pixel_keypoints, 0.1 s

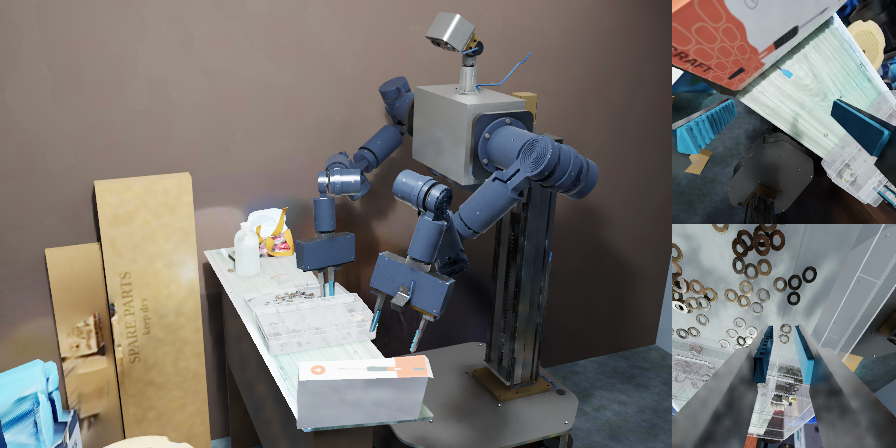R -22 190 1885, 4 98 20, 82 -14 55, 20. L 122 235 1480, -28 93 24, -84 -36 40, 92. Camera 860, 0 -94 -34

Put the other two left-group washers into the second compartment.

R490541500484608501501603499 L575589502535650502581683502
